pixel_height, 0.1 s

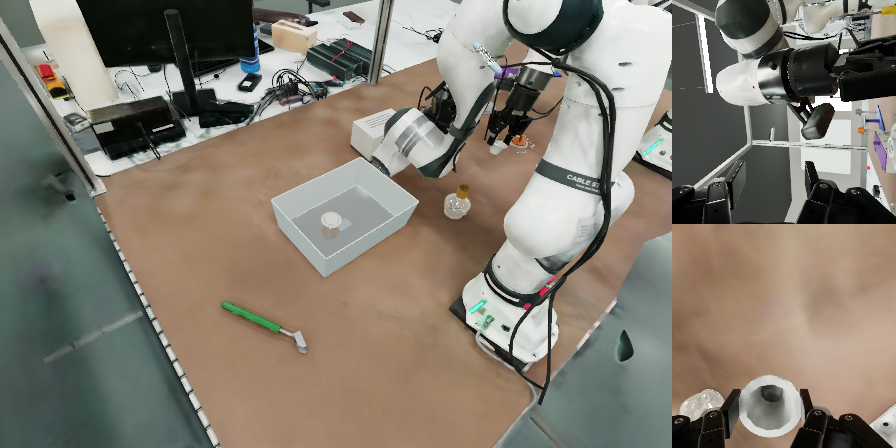R 551 645 916, -17 97 -20, 95 21 23, 56. L 407 487 927, 73 -27 63, 18 96 22, 57. Camera 788, 5 76 65, 100 -7 0

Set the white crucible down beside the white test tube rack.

R494157096520499484460 L469091299501501500499
